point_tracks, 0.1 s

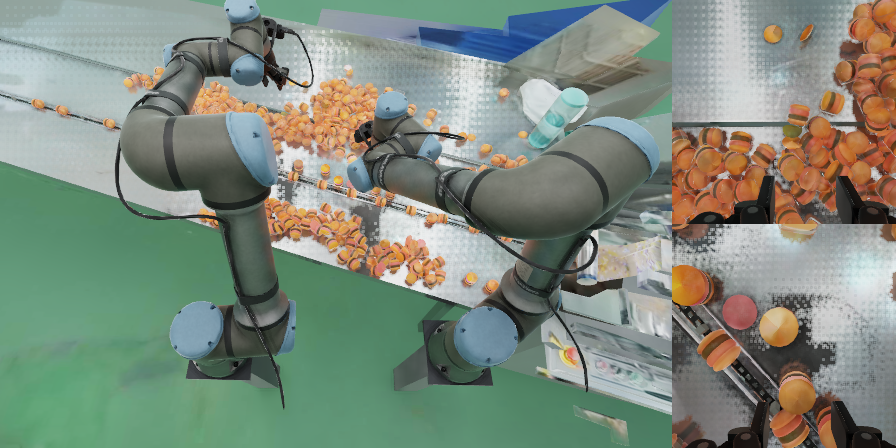R 128 -131 1140, -1 47 88, 85 -46 25, 45. L -194 -433 1148, 9 19 98, 95 28 -14, 43. Camera 999, 1 -47 -88
0: (382.4, 157.0, 1.034)
1: (368.9, 186.1, 1.132)
2: (386.3, 176.9, 1.149)
10: (262.2, 60.3, 1.031)
11: (282.7, 86.6, 1.144)
12: (263.8, 81.9, 1.153)

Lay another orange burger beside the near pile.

0: (382.0, 158.4, 1.040)
1: (368.7, 187.2, 1.138)
2: (385.8, 178.1, 1.154)
10: (262.3, 60.3, 1.031)
11: (282.8, 86.7, 1.144)
12: (263.8, 81.9, 1.153)
